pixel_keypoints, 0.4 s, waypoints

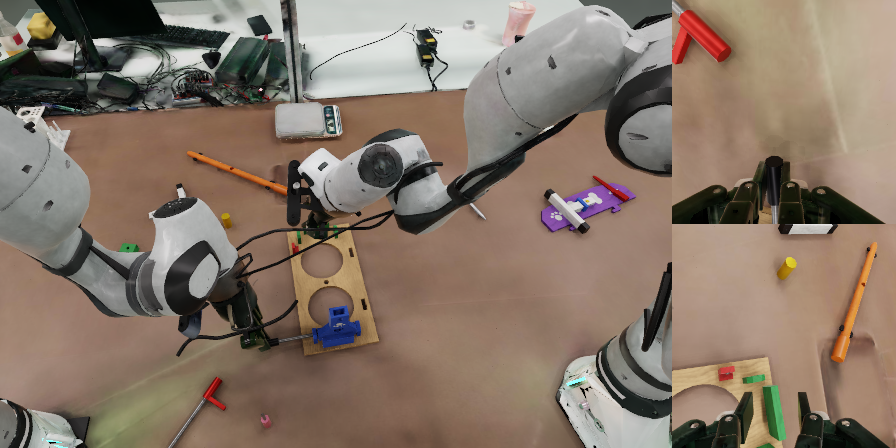R -63 -20 960, -39 20 90, 0 -98 21, 41. L -145 236 863, 28 74 61, -20 -58 79, 15. Camera 857, 0 -62 -79

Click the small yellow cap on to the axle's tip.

R451453556417496519428461542 L403620500427669493429682507
